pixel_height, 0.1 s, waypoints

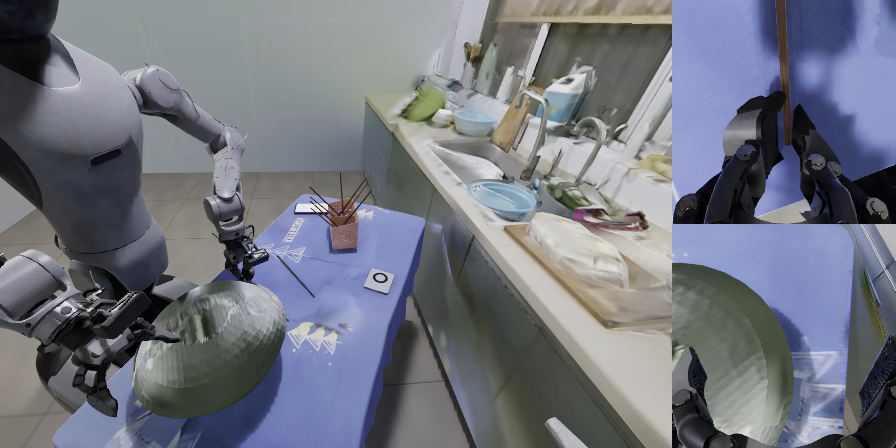R -303 483 252, 76 61 -23, -27 -3 -96, 121. L -294 684 667, 16 94 -31, -72 -11 -69, 5. Camera 706, 0 57 82, 100 0 0

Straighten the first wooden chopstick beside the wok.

L250271024504512494495
